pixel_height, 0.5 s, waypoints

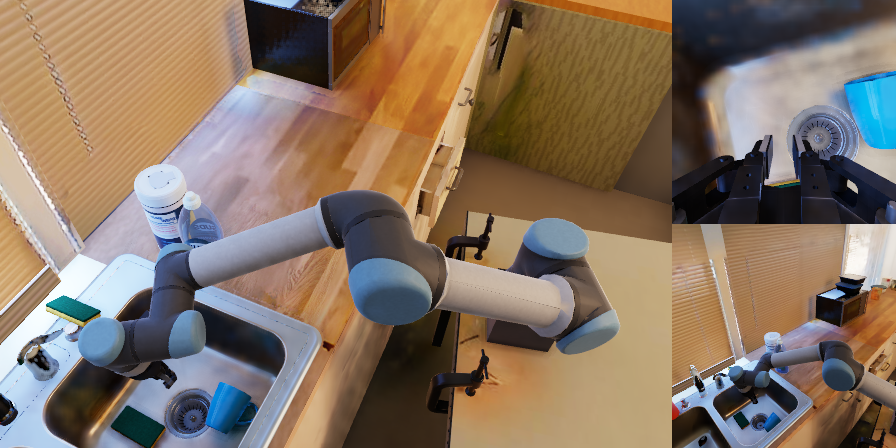R -369 1064 508, 7 96 27, 79 11 -60, 19. Camera 1268, 0 75 66, 100 0 0

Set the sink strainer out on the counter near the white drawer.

R177409113489534492501
